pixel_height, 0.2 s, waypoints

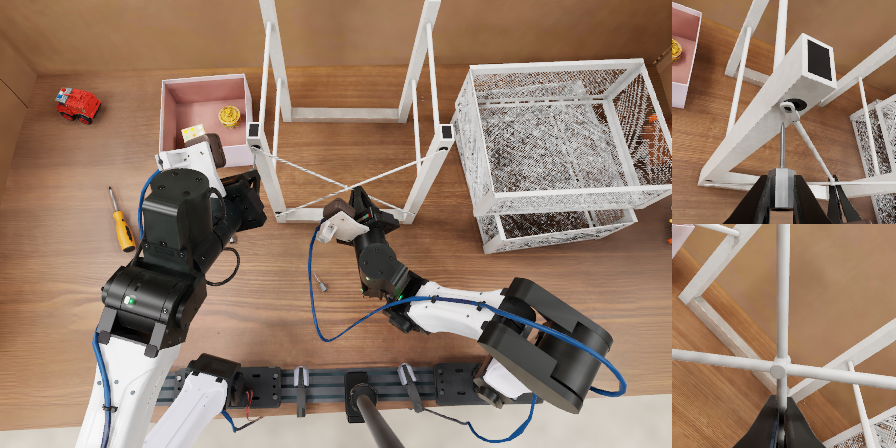R 45 715 317, -16 8 98, 68 -71 17, 4. L -122 558 268, 25 52 81, 88 -47 3, 12. Camera 893, 0 94 34, 100 0 0

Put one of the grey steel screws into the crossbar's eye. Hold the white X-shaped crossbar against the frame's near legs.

R359192178500500500496 L252177341502501498488
